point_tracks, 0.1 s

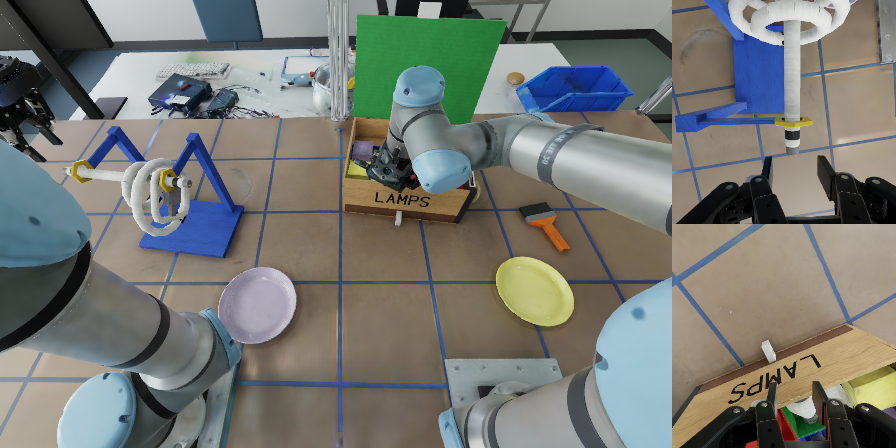R 147 -100 747, 5 38 92, -86 -45 23, 38. L -584 -152 595, 3 56 83, -15 82 -55, 46. Camera 750, -2 -55 -83
0: (401.5, 156.7, 0.636)
1: (404.8, 189.6, 0.740)
2: (384.0, 179.9, 0.753)
10: (-14.0, 93.9, 0.495)
11: (34.6, 160.4, 0.577)
12: (57.2, 137.8, 0.613)

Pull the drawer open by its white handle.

0: (412.3, 172.1, 0.623)
1: (415.1, 198.6, 0.731)
2: (391.8, 194.0, 0.739)
10: (-13.8, 93.8, 0.495)
11: (34.8, 160.3, 0.577)
12: (57.3, 137.9, 0.613)
